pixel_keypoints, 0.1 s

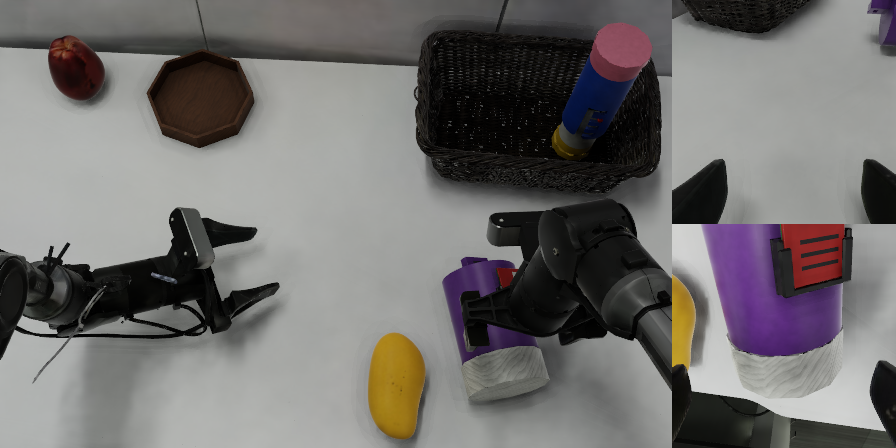R 190 117 856, -7 50 86, 99 -5 11, 98. L -94 45 975, 86 -16 49, 37 85 -38, 70. Camera 951, 0 -41 -91

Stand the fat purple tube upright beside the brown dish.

R703593517622685512733663511 L326585500435607499408507501
